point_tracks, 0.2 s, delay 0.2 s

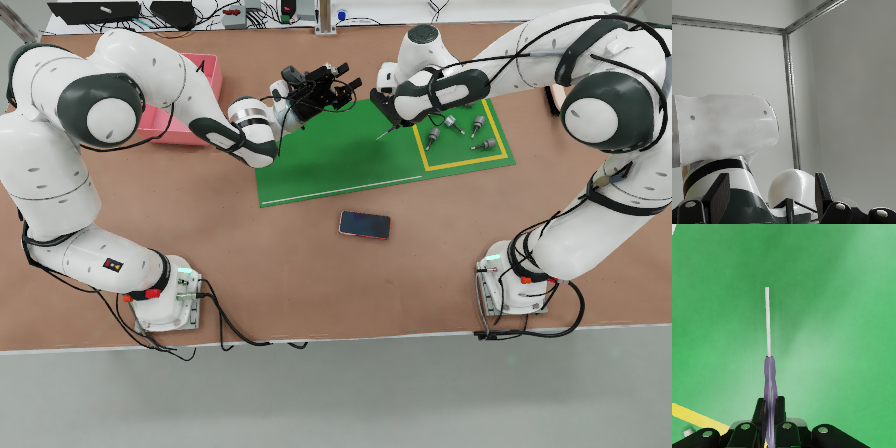R 203 -330 1077, 1 30 95, -60 -76 24, 10. L 41 -368 807, 83 -33 -46, -52 -16 -84, 64. Camera 1018, 1 -31 -95
0: (404.7, 99.9, 0.962)
1: (400.6, 127.0, 1.073)
2: (394.7, 120.8, 1.080)
10: (313.9, 99.6, 0.862)
11: (343.9, 65.6, 0.772)
12: (360.4, 83.9, 0.842)

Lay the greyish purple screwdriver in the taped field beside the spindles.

0: (426.4, 103.5, 0.962)
1: (418.4, 129.7, 1.073)
2: (414.6, 125.4, 1.078)
10: (313.9, 99.6, 0.862)
11: (344.0, 65.7, 0.772)
12: (360.3, 83.9, 0.842)
